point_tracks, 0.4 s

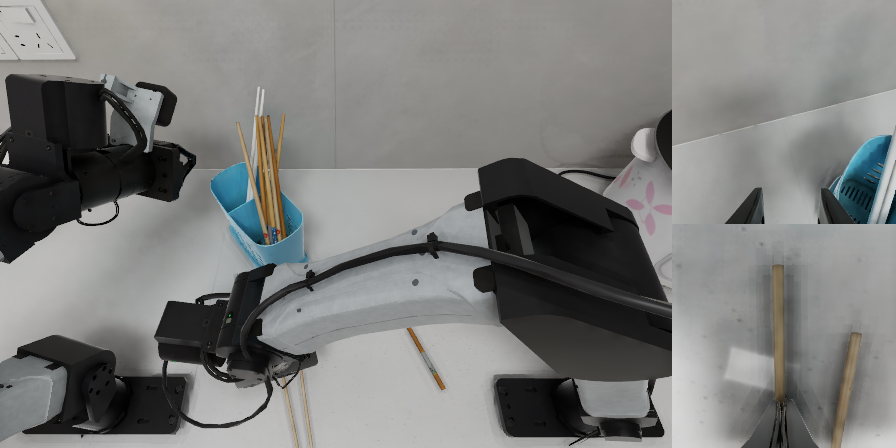R -84 190 547, -6 39 92, 96 -23 16, 3. L -223 -93 534, 22 -31 93, 96 22 -15, 28. Camera 572, -1 -56 -83
0: (269.8, 347.3, 0.437)
1: (270.5, 356.9, 0.545)
2: (286.1, 352.4, 0.549)
10: (114.3, 173.8, 0.423)
11: (194.2, 161.4, 0.530)
12: (164.0, 154.9, 0.537)

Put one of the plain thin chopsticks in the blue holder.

0: (272.6, 331.0, 0.387)
1: (271.5, 332.6, 0.501)
2: (286.1, 328.1, 0.504)
10: (114.3, 173.9, 0.423)
11: (194.4, 161.6, 0.530)
12: (163.9, 155.0, 0.538)
